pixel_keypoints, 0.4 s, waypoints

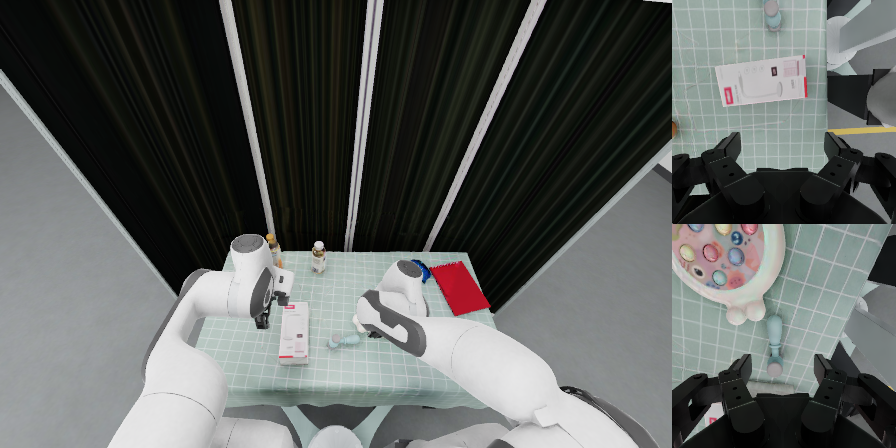R 110 344 945, -26 70 67, 21 72 -66, 64. L -204 269 845, -2 70 72, -6 72 -70, 85. Camera 1108, 3 -68 -73

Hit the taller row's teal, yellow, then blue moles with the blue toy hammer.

R535624536518631533526669529
